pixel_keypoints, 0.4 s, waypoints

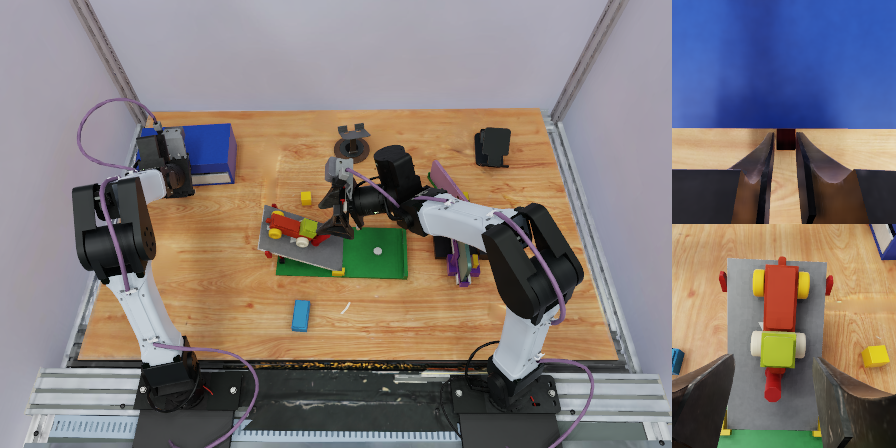R -31 -13 959, -95 13 29, 4 -86 50, 56. L -370 -92 1157, -2 -20 98, 100 -6 1, 12. Camera 958, -2 -52 -85

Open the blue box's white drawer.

R542479500484517498486466502 L334468482353452482345452482
